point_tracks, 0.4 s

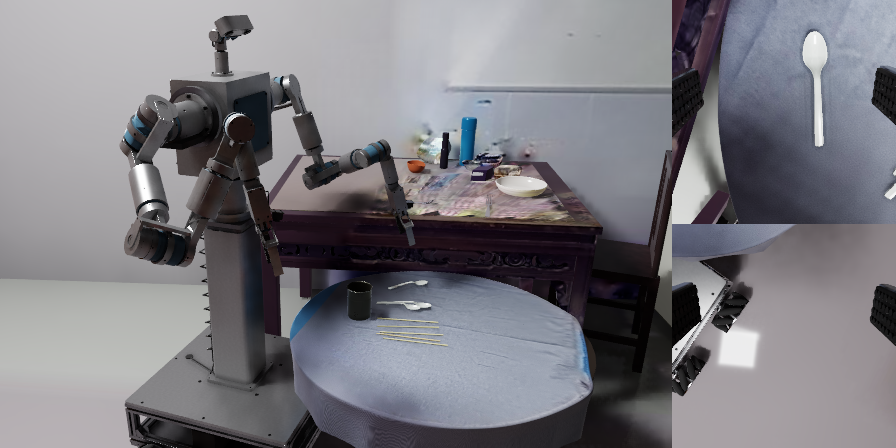R -145 111 1474, 22 93 29, 26 23 -94, 93. L 253 56 2157, 28 86 43, 23 38 -90, 93. Camera 960, 0 -94 -34
0: (263.2, 223.6, 1.438)
1: (272.0, 262.9, 1.527)
2: (280.1, 277.1, 1.421)
10: (399.8, 210.4, 2.105)
11: (413.2, 246.3, 2.106)
12: (402.4, 233.5, 2.208)

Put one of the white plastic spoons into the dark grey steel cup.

0: (263.3, 223.5, 1.438)
1: (272.1, 262.8, 1.527)
2: (280.2, 277.0, 1.421)
10: (398.0, 222.2, 2.090)
11: (415.6, 256.6, 2.091)
12: (402.6, 244.8, 2.192)
